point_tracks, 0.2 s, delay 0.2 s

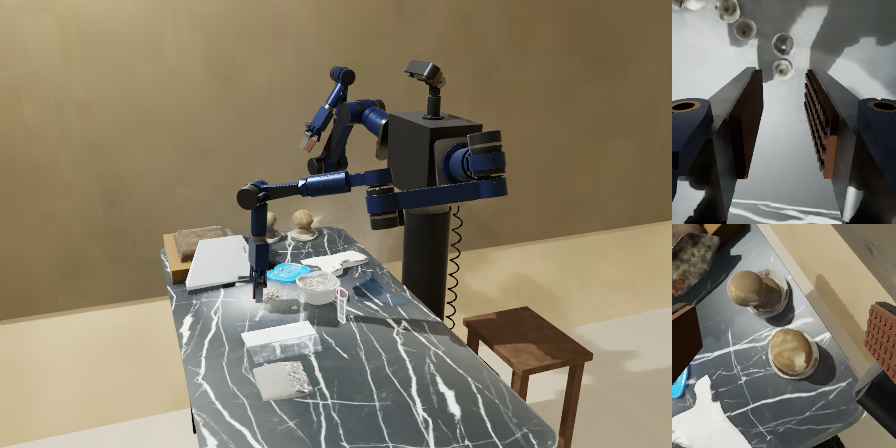R -125 -290 2317, -52 85 10, 21 2 98, 74. L -236 217 1781, -6 95 30, 38 30 -88, 21. Camera 847, 0 -94 -34
0: (319.9, 123.5, 2.305)
1: (300.8, 148.3, 2.270)
2: (307.2, 151.7, 2.363)
10: (258.4, 258.8, 1.745)
11: (259.5, 298.7, 1.763)
12: (255.9, 293.2, 1.799)

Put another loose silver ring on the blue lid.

0: (319.9, 123.5, 2.305)
1: (300.8, 148.3, 2.270)
2: (307.3, 151.7, 2.363)
10: (258.9, 262.6, 1.750)
11: (259.7, 302.4, 1.769)
12: (256.0, 296.6, 1.805)
